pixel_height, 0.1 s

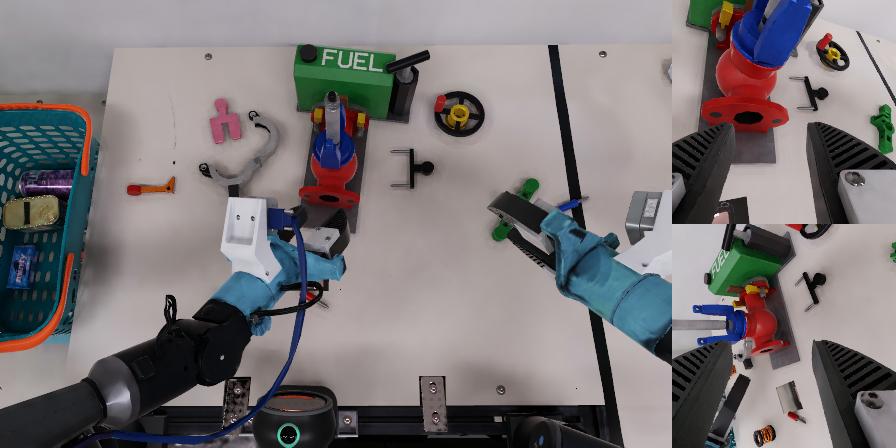R 195 511 154, -45 59 68, 57 77 -29, 53. L -28 599 186, 45 51 73, 87 -43 -23, 49. Camera 709, -1 96 28, 100 1 0

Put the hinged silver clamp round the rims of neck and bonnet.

R511222198500500500501 L291212090502485514501
